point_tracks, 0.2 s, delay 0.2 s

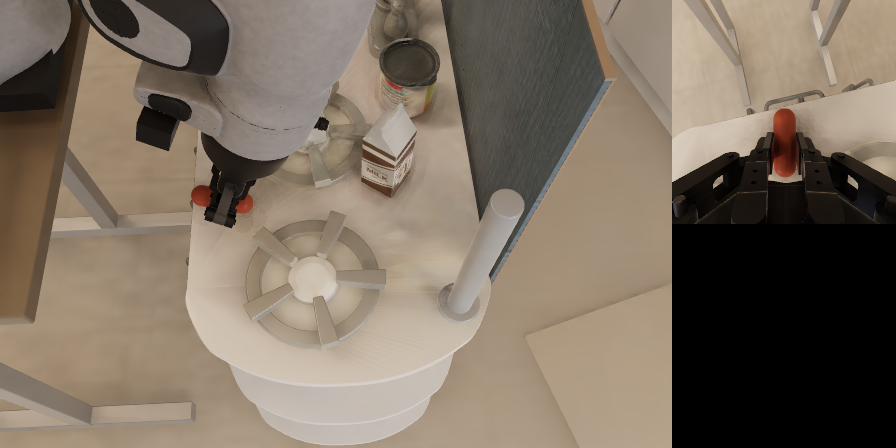R -109 -30 599, -32 37 87, 19 -88 44, 19. Camera 556, -2 -45 -89
0: (248.5, 133.4, 0.494)
1: (220.3, 210.8, 0.590)
2: (231.0, 177.2, 0.607)

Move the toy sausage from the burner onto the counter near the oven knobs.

0: (254.1, 140.0, 0.502)
1: (222.6, 223.0, 0.595)
2: (237.2, 175.3, 0.619)
